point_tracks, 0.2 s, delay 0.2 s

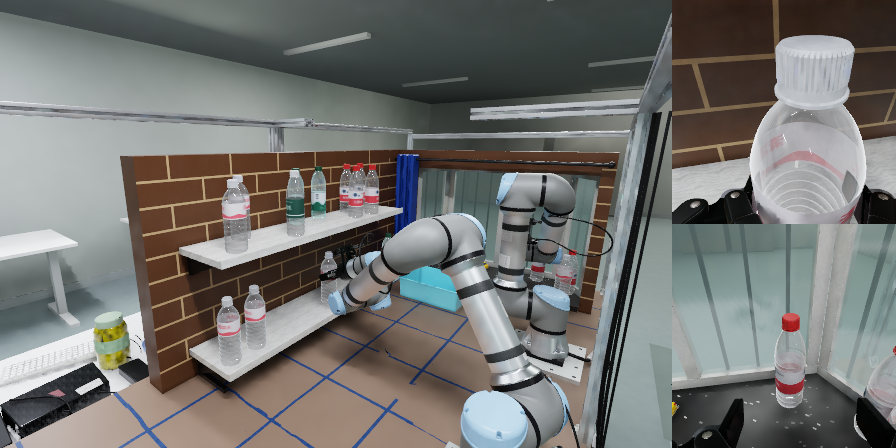R 966 98 1748, 66 27 70, 68 17 -71, 88. L -35 210 1429, -58 25 77, 77 -14 62, 66. Camera 774, 0 -97 -22
0: (522.7, 237.8, 1.664)
1: (518.3, 241.4, 1.786)
2: (541.5, 245.9, 1.710)
10: (345.2, 271.1, 1.336)
11: (335.6, 273.0, 1.456)
12: (319.1, 277.9, 1.403)

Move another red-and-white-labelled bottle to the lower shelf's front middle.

0: (522.7, 237.7, 1.664)
1: (518.3, 241.4, 1.787)
2: (541.5, 246.0, 1.710)
10: (345.3, 278.0, 1.342)
11: (332.0, 280.5, 1.449)
12: (323.3, 283.3, 1.421)
